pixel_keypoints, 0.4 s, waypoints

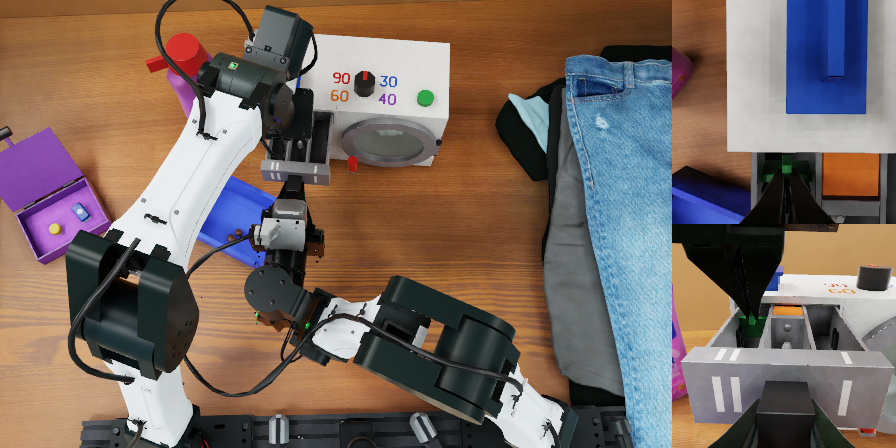R -60 -50 814, 9 -94 33, 100 8 -3, 20. L -80 -151 824, 2 -6 100, 100 7 -2, 3. Camera 894, 0 -33 -95

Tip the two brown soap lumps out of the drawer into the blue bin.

R449568500452447499465449500 L434330503451351503440349503
